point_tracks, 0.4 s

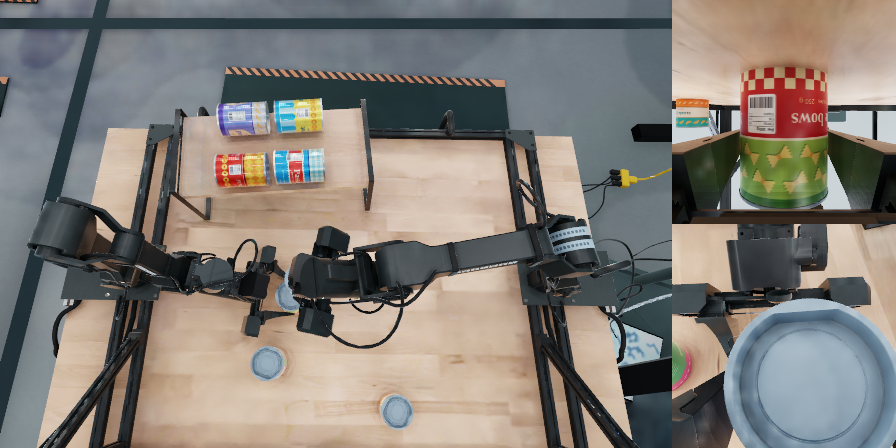R -63 108 741, -63 12 77, 20 -93 31, 61. L -95 159 845, 91 26 33, 15 -93 33, 63. Camera 899, 1 -33 -95
0: (343.6, 280.4, 0.649)
1: (297.8, 302.4, 0.729)
2: (307.5, 260.8, 0.754)
10: (236.7, 286.2, 0.806)
11: (295.4, 278.8, 0.859)
12: (288.3, 317.2, 0.831)

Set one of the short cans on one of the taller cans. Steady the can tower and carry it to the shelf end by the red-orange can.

0: (326.5, 292.4, 0.678)
1: (285.0, 307.7, 0.759)
2: (291.7, 277.5, 0.778)
10: (236.7, 286.2, 0.806)
11: (294.4, 284.1, 0.855)
12: (289.4, 311.6, 0.835)
